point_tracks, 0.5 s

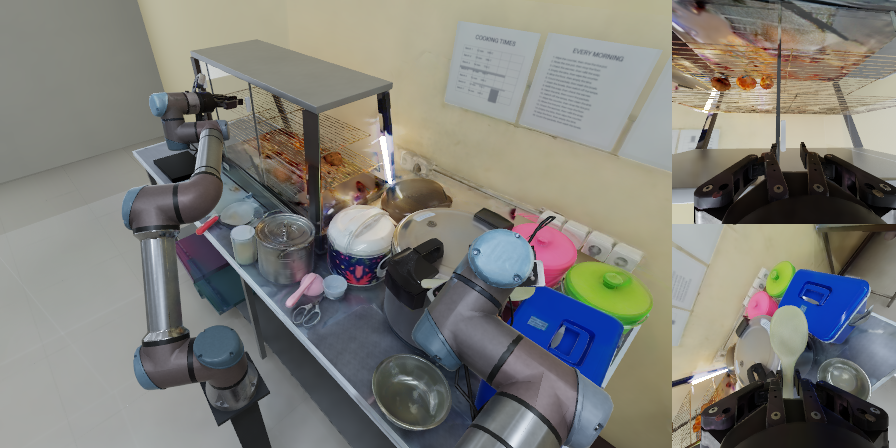R 285 125 744, 23 27 93, -5 96 -26, 24. L -389 -487 1407, 69 -29 67, -71 -44 55, 40. Camera 1062, 0 -78 -63
0: (481.4, 276.6, 0.632)
1: (472.4, 273.7, 0.750)
2: (473.6, 294.7, 0.739)
10: (208.8, 102.1, 1.327)
11: (232.9, 98.4, 1.423)
12: (241.4, 102.2, 1.391)

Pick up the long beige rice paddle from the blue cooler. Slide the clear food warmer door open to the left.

0: (481.4, 276.7, 0.632)
1: (472.7, 279.3, 0.747)
2: (473.3, 289.0, 0.742)
10: (207.9, 101.3, 1.324)
11: (232.0, 97.5, 1.420)
12: (240.5, 101.3, 1.388)
